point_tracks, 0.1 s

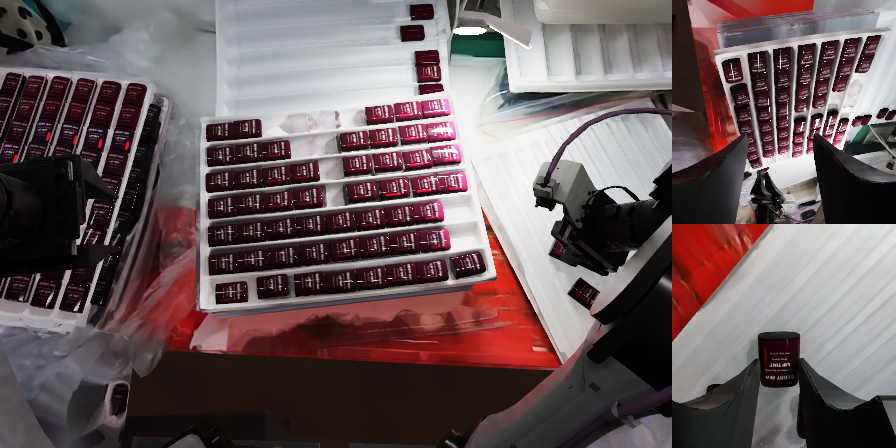R 328 33 758, -39 8 92, 49 -83 28, 28. L -231 -1 534, -1 12 99, -10 -99 12, 49. Camera 800, -4 -38 -93
0: (648.9, 243.2, 0.647)
1: (563.8, 262.0, 0.751)
2: (576.3, 233.2, 0.764)
10: (36.0, 204.3, 0.415)
11: (99.8, 188.9, 0.538)
12: (103.6, 257.8, 0.530)

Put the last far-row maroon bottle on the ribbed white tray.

0: (650.8, 242.0, 0.644)
1: (565.6, 258.4, 0.748)
2: (576.6, 233.5, 0.760)
10: (36.5, 204.5, 0.415)
11: (99.9, 188.8, 0.538)
12: (103.7, 257.9, 0.530)
